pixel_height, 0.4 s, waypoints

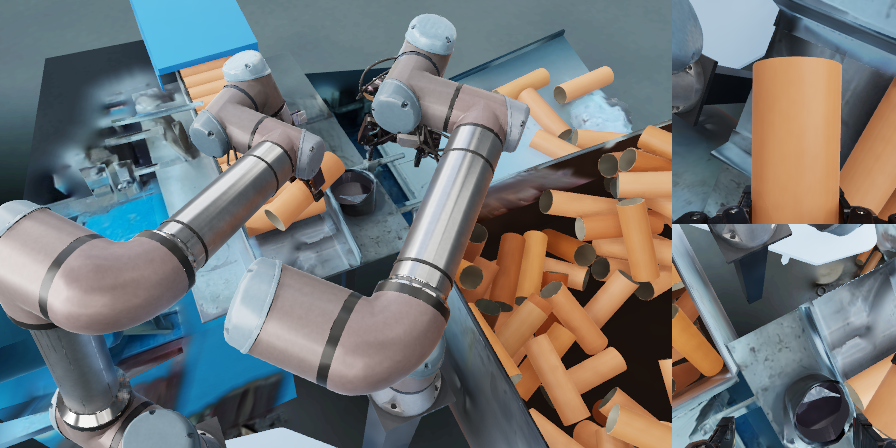R 112 913 745, -12 99 0, -99 -12 8, 87. L -57 999 732, 34 92 -20, -68 38 62, 57. Camera 1390, 0 84 55, 100 0 0

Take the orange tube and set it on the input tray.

R402159478500500486501 L296216360515552522461
